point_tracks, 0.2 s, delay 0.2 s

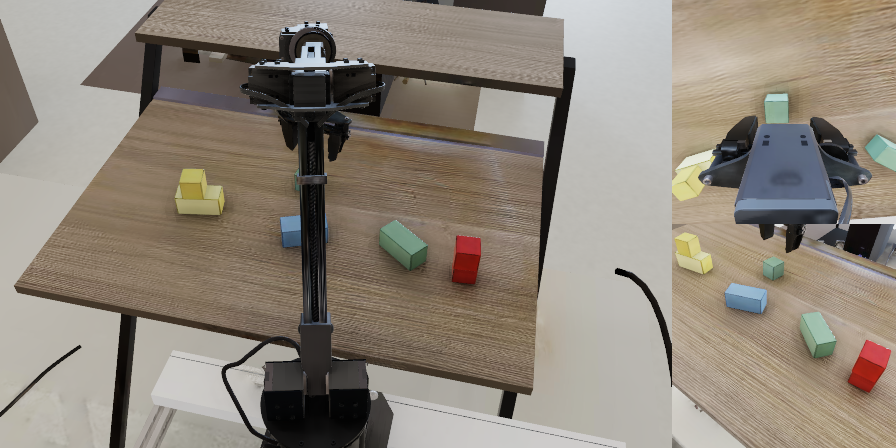R -30 -107 920, -1 69 72, 93 28 -26, 50. Camera 646, 0 -71 -70
0: (312.3, 67.8, 0.833)
1: (290.3, 138.0, 0.929)
2: (337.6, 150.9, 0.911)

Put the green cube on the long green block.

0: (303.3, 74.5, 0.845)
1: (282.4, 143.6, 0.940)
2: (329.7, 156.3, 0.922)
